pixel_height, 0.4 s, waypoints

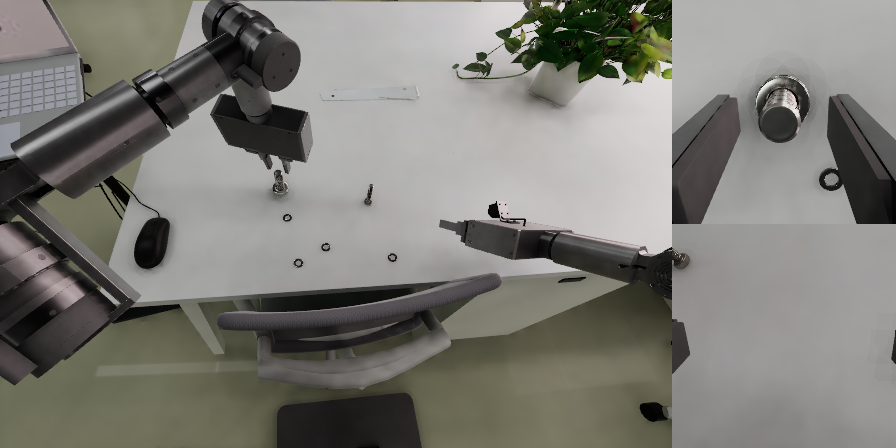R 271 499 315, -43 66 62, 90 36 24, 80. L -97 475 433, 6 98 20, 97 0 -26, 32. Camera 560, 4 85 53, 100 -5 0

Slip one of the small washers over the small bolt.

R431207103488484497500 L278166085500500500499
